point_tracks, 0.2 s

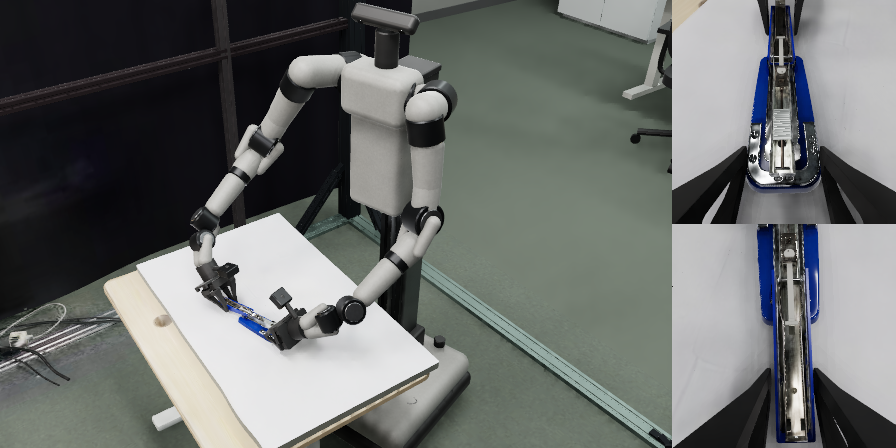R -289 221 1872, 50 86 10, -63 44 -64, 32. L -157 278 1786, -65 18 74, 63 -43 65, 56. Base. Camera 1255, 0 -83 -56
0: (207.3, 267.6, 1.860)
1: (236.9, 300.2, 1.889)
2: (223.1, 310.1, 1.855)
10: (303.8, 327.5, 1.697)
11: (285.5, 322.9, 1.811)
12: (265.6, 338.4, 1.762)
base: (0.000, 0.000, 0.000)

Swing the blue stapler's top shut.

0: (207.0, 267.5, 1.856)
1: (236.0, 300.8, 1.883)
2: (223.4, 309.7, 1.853)
10: (303.9, 327.5, 1.697)
11: (280.4, 326.9, 1.798)
12: (271.0, 334.2, 1.775)
